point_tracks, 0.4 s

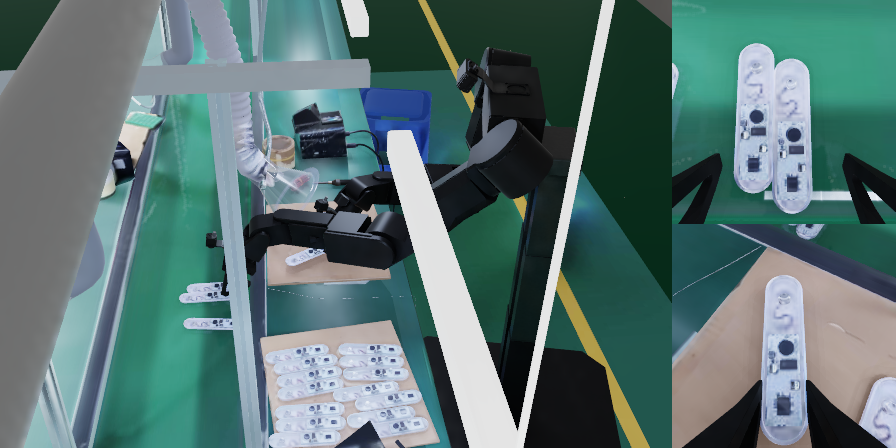R -32 56 2011, -57 82 10, -57 -47 67, 33. L -272 138 1928, -55 71 43, -10 -57 81, 94. Camera 1213, 0 -83 -56
0: (349.8, 207.5, 1.999)
1: (329.2, 250.6, 1.993)
2: (317.9, 240.6, 2.029)
10: (250.8, 245.8, 1.876)
11: (226.6, 265.5, 1.974)
12: (225.8, 294.5, 1.881)

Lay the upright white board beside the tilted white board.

0: (366.1, 204.4, 1.996)
1: (338.4, 242.5, 2.005)
2: (333.0, 234.1, 2.036)
10: (249.4, 248.1, 1.874)
11: (225.1, 267.9, 1.972)
12: (224.3, 296.9, 1.878)
